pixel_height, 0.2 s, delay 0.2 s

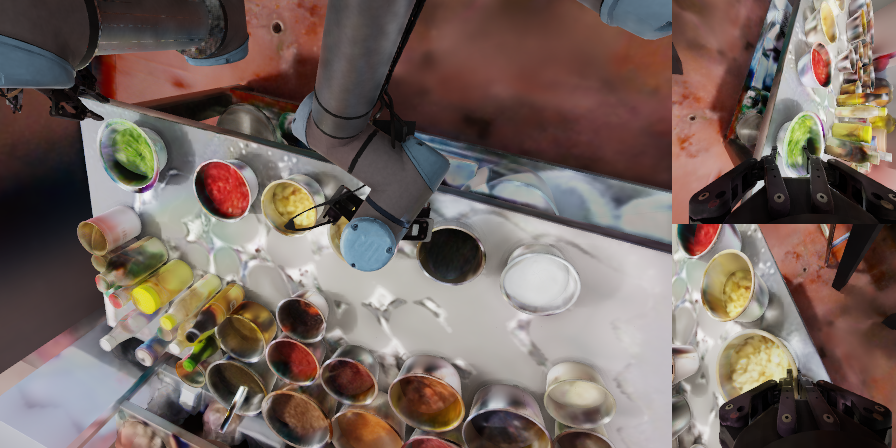R -177 782 -338, -16 96 -24, 53 29 80, 7. L -825 723 -156, 8 76 -64, 9 -65 -76, 41. Camera 857, -30 85 -42, 94 33 0

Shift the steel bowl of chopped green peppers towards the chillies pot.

R381211076500500500493 L100111115499501500499
